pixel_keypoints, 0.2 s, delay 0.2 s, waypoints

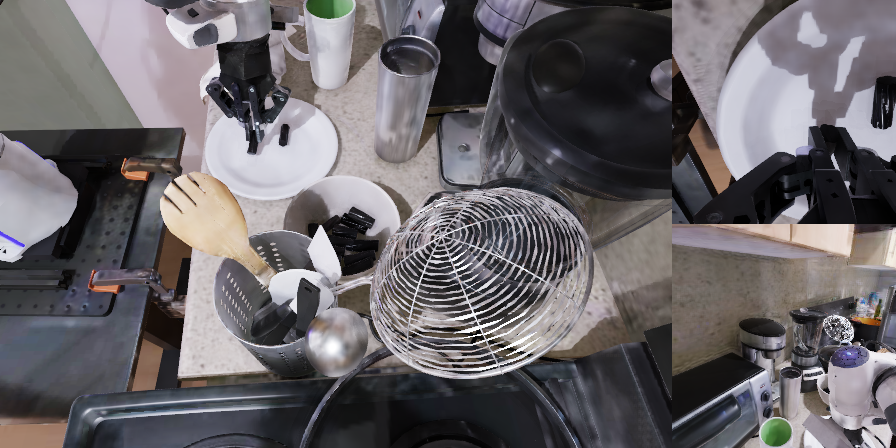R -135 -152 667, -3 65 76, 99 15 -8, 14. Camera 546, -1 -48 -88

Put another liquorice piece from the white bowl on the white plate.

R408264501413364500424366502
